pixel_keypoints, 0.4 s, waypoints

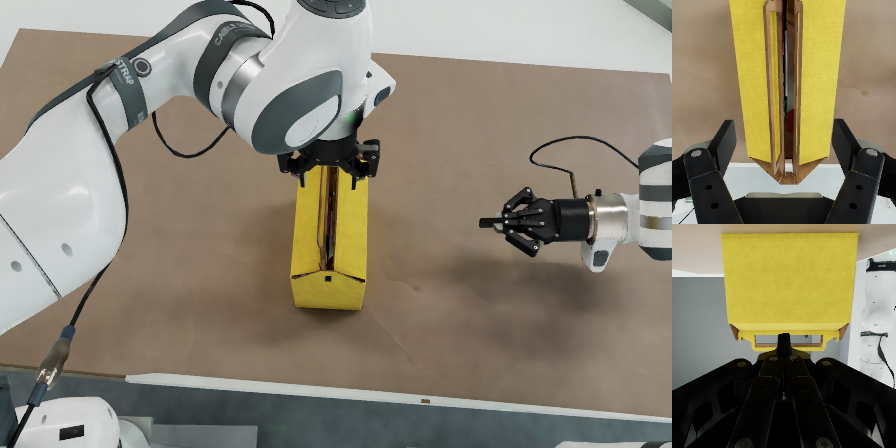R 267 -2 917, -98 3 18, -5 90 -43, 0. L -12 -64 793, -1 44 90, 100 6 -1, 74. Camera 965, 2 -43 -90

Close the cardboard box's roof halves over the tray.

R720495500 L492398560508460553475458552
